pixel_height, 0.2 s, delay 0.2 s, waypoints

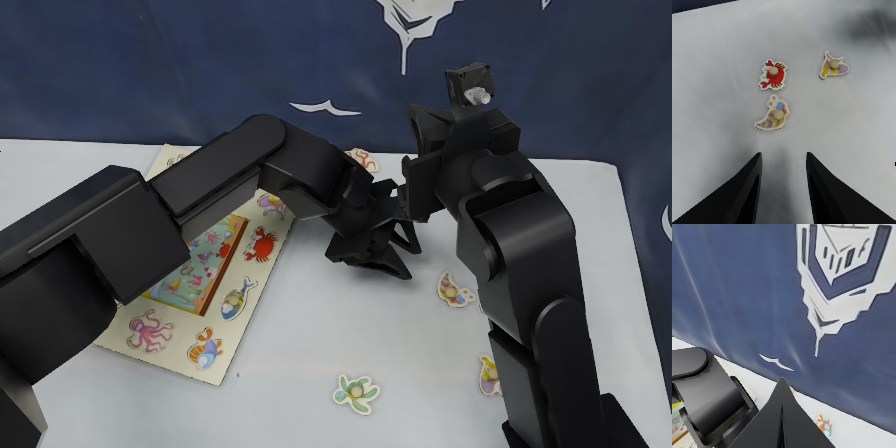R 73 459 359, -38 26 89, 92 0 39, 0. L 86 679 314, 67 68 -28, -37 -2 -93, 34. Camera 747, 0 88 47, 100 0 0

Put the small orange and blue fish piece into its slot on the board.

R415116289501500501500 L419261063502499500501
